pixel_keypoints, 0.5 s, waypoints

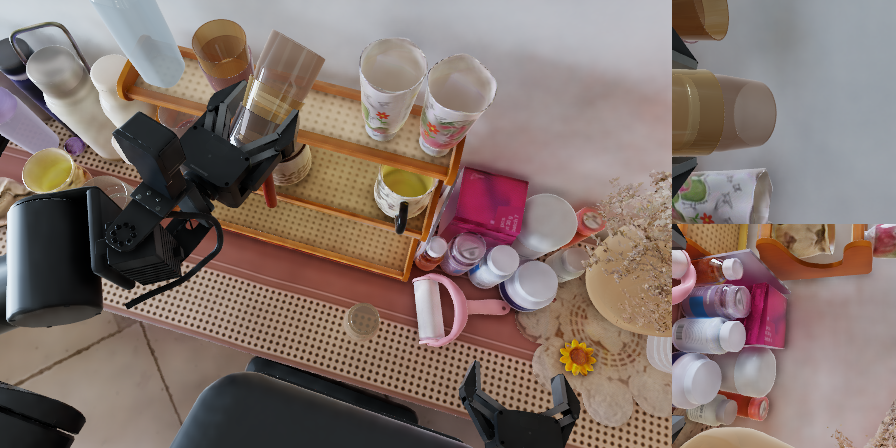R 252 192 606, 15 -81 56, 99 14 -5, 107. L -79 -137 502, 54 -78 32, 84 51 -16, 65. Camera 814, 0 -32 -95

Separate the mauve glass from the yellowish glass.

L296608706373520703333485693
